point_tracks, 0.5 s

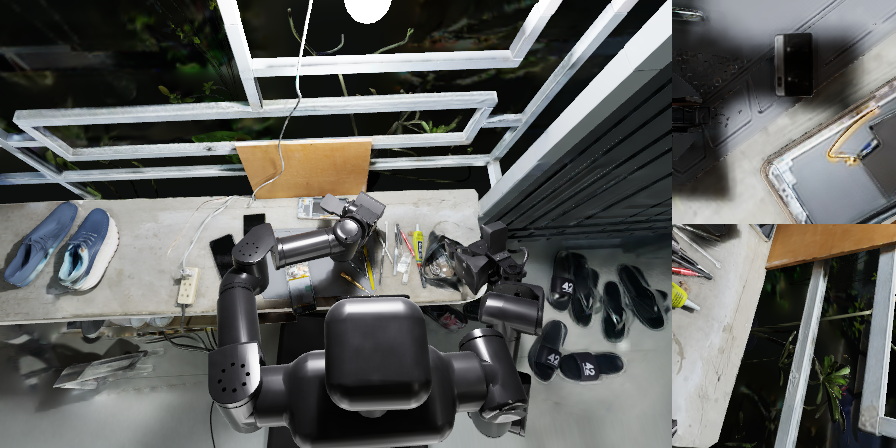R 355 23 1079, -30 -55 78, 93 -35 11, 105. L 72 45 1253, 0 31 95, 56 -79 26, 14. Camera 1216, 0 -32 -95
0: (486.6, 258.2, 0.985)
1: (441.1, 240.0, 1.072)
2: (480.2, 224.5, 1.086)
10: (360.0, 226.3, 1.139)
11: (360.7, 233.4, 1.258)
12: (355.0, 241.6, 1.249)

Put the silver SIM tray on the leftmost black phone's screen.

10: (360.8, 220.2, 1.086)
11: (360.3, 229.9, 1.202)
12: (356.5, 235.3, 1.197)
